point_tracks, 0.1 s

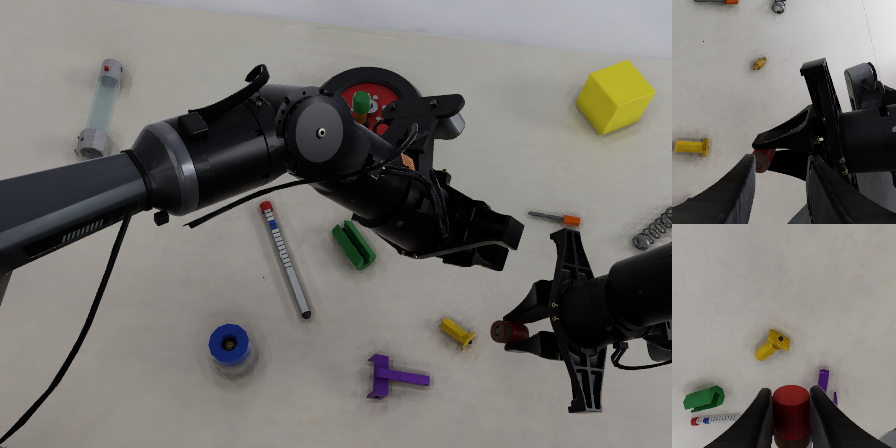R 183 107 660, -46 31 83, -2 93 -36, 21. L 124 23 588, 69 37 63, 64 10 -76, 29. Camera 722, 0 -49 -87
0: (621.2, 306.6, 0.561)
1: (520.3, 312.2, 0.668)
2: (523.7, 353.3, 0.653)
10: (390.0, 196.4, 0.513)
11: (500.4, 254.1, 0.569)
12: (455.6, 246.7, 0.607)

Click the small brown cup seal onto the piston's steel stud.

0: (606.0, 300.4, 0.587)
1: (537.2, 334.1, 0.694)
2: (543.2, 352.8, 0.685)
10: (389.9, 196.3, 0.513)
11: (499.8, 254.0, 0.570)
12: (456.0, 246.7, 0.606)
